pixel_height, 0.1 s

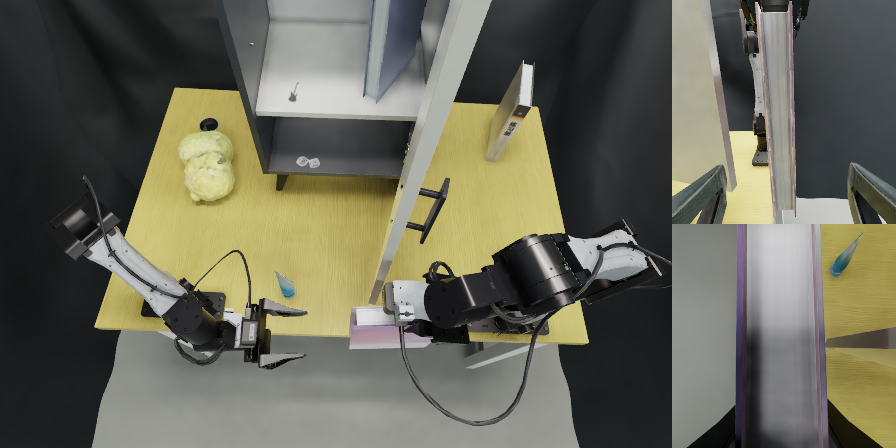R 127 653 142, -49 87 -1, -3 0 100, 32. L -62 736 134, 99 -15 0, 1 3 -100, 72. Camera 997, 1 90 43, 100 -1 0

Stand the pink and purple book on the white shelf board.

R386324354500504503468 L298332263498501499501
